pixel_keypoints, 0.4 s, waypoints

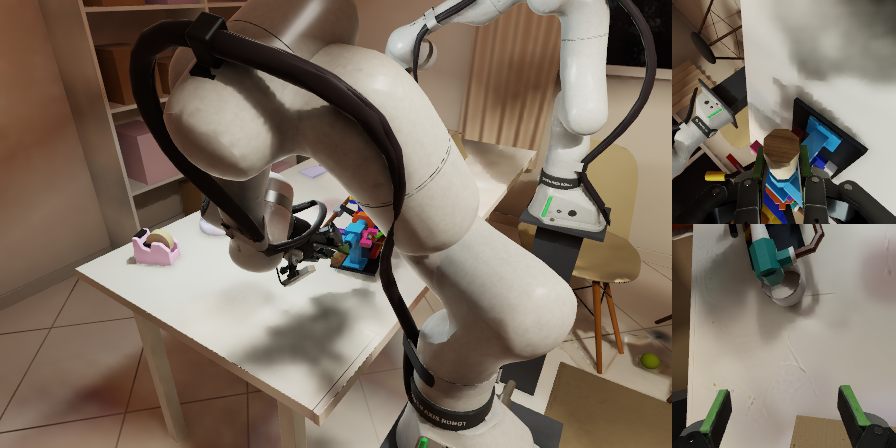R 198 -277 1421, -3 100 -6, -80 1 60, 86. L 8 66 1002, 73 33 60, -67 50 55, 25. Camera 642, -1 -88 -48

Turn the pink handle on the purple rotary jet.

R560323500 L466514518504540509509533522
